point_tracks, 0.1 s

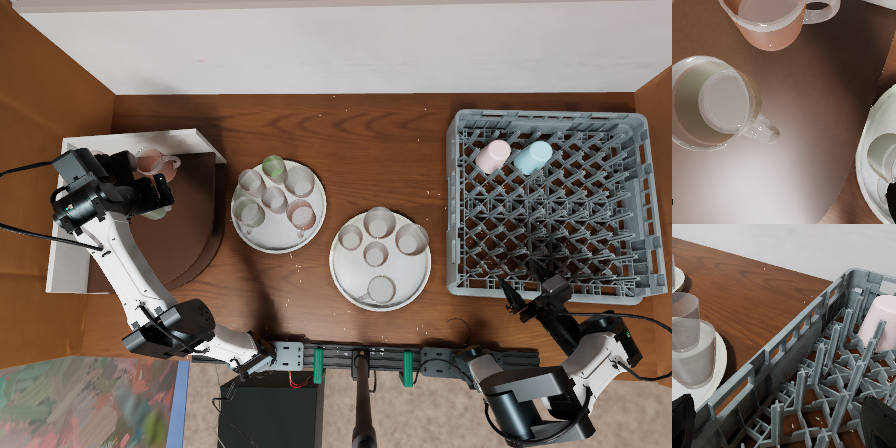R 395 108 807, -46 -77 45, 87 -49 5, 72. L -421 -61 835, -7 -15 99, 94 -33 2, 94. Camera 1042, -6 -20 -98
0: (558.0, 322.7, 0.754)
1: (499.9, 284.2, 0.805)
2: (535.9, 263.1, 0.809)
10: (121.7, 201.2, 0.716)
11: (172.4, 188.3, 0.836)
12: (124.1, 205.0, 0.834)

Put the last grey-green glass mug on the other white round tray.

0: (558.0, 322.7, 0.754)
1: (499.8, 284.3, 0.805)
2: (536.0, 263.0, 0.809)
10: (100.5, 200.0, 0.709)
11: (146.1, 182.3, 0.830)
12: (103.7, 214.1, 0.822)
